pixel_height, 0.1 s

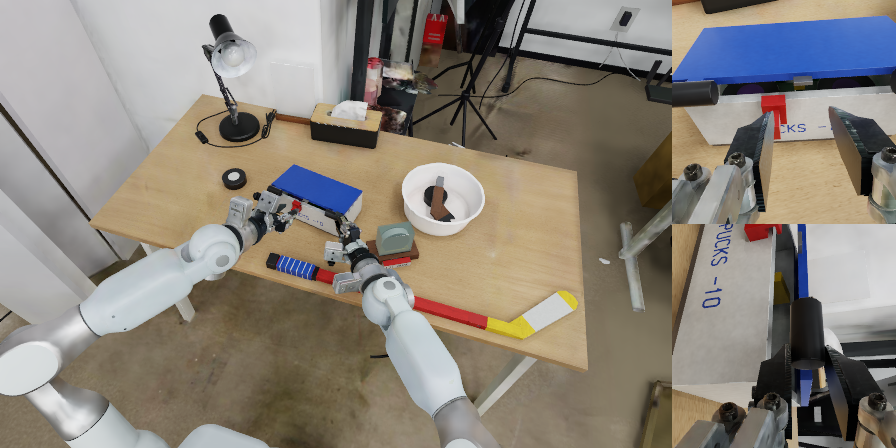R 4 833 661, -33 17 93, 11 -97 22, 21. L -120 808 671, 41 50 76, 88 0 -48, 33. Camera 952, 0 79 61, 100 0 0

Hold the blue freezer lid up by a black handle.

R340205157499500501479 L290209144500500500501
